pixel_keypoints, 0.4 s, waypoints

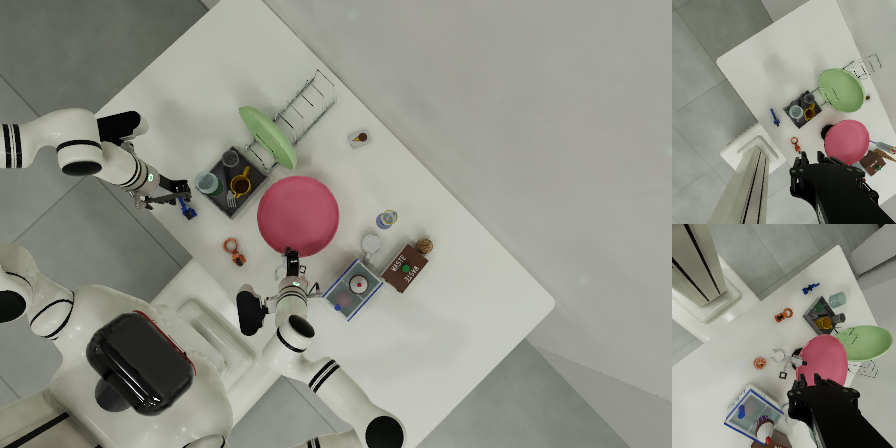R -93 82 1168, -5 -34 94, -5 -94 -35, 21. L -321 -53 1057, 14 18 97, 97 -22 -10, 24. Camera 1354, 1 -7 -100

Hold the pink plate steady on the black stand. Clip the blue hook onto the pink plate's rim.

R465596507461567505468541502 L333487603357468595335481591
